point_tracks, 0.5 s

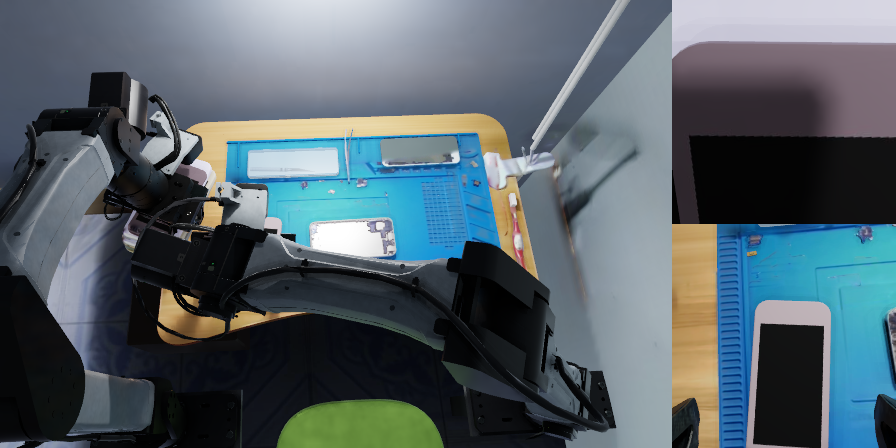R -125 34 684, -5 -18 98, 100 2 6, 88. L -246 -24 709, 4 26 96, 94 32 -12, 84. Camera 737, 1 -37 -93
0: (237.4, 270.3, 0.566)
1: (212.0, 246.5, 0.681)
2: (287.3, 248.0, 0.687)
10: (136.1, 179.8, 0.593)
11: (203.1, 219.0, 0.703)
12: (140.7, 197.1, 0.715)

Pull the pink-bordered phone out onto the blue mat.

0: (236.2, 278.1, 0.593)
1: (218.4, 250.7, 0.711)
2: (289.9, 253.5, 0.710)
10: (135.6, 169.2, 0.582)
11: (192.9, 201.9, 0.696)
12: (154.5, 187.8, 0.703)
